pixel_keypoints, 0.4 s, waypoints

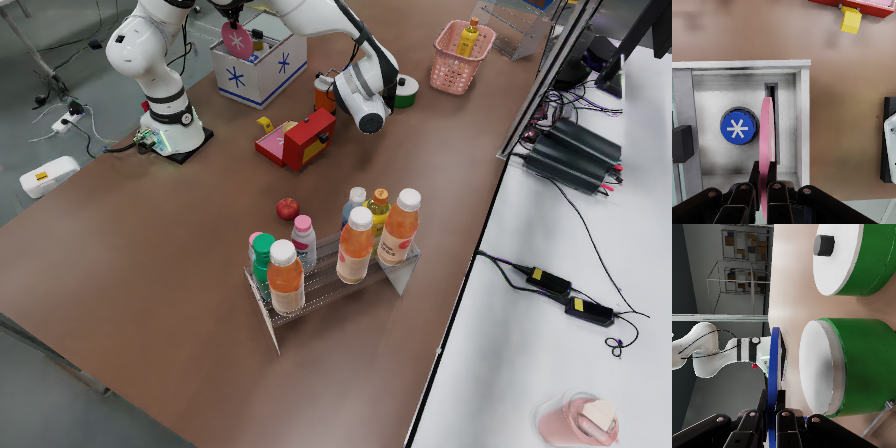R 88 -507 1267, -3 -67 74, -3 74 67, 8. L -334 -659 1213, -4 60 80, -45 70 -55, 8. Camera 877, 5 -59 -81

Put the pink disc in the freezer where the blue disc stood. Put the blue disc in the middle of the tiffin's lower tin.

R528311516527285516526292511 L396158514401218516404214511
